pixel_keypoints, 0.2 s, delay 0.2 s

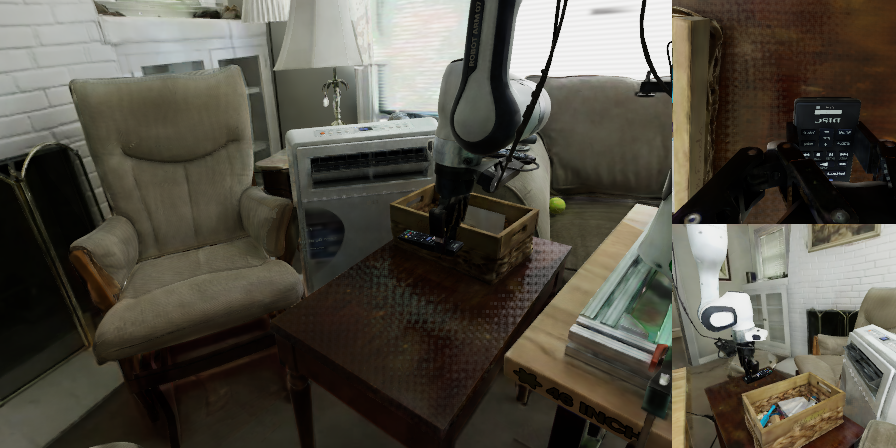R 222 38 793, 0 91 42, -62 33 -71, 44. Camera 523, -7 -90 -44

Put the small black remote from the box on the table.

R613493528609568509603575547
